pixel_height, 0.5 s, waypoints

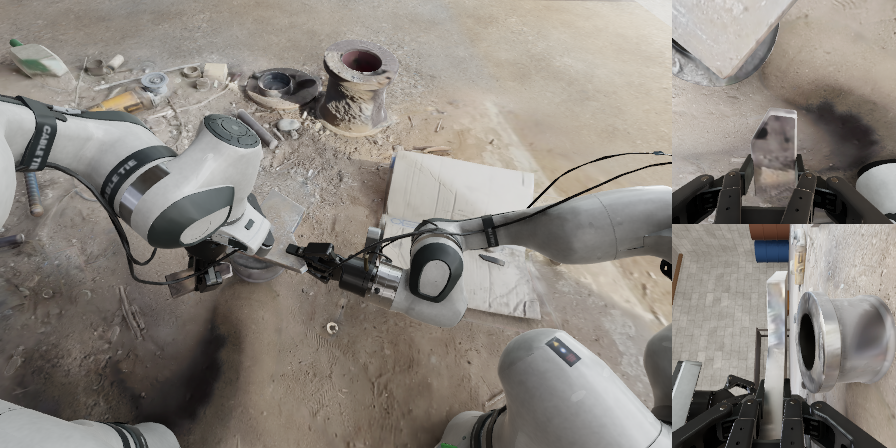R -60 625 368, -93 0 36, 0 100 0, 20. L -236 602 298, -35 93 -10, 44 7 -90, 47. Camera 769, 4 81 58, 100 -5 0

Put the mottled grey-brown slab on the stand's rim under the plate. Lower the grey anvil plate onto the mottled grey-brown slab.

R348234140499503500480 L244248173504460504460
